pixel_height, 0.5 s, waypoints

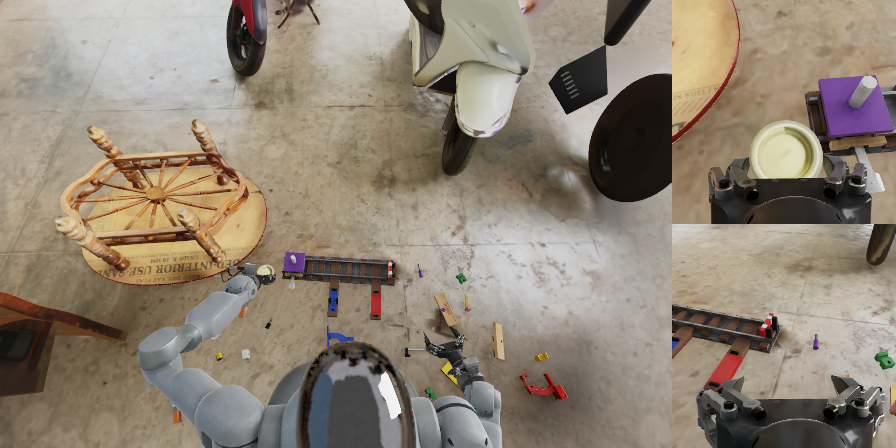R 356 1301 250, -20 59 78, 97 1 24, 97. L -319 1428 510, 7 87 49, 99 0 -14, 77. Camera 1541, -1 88 47, 100 1 0

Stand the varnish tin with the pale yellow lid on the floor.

L261275073500496500459
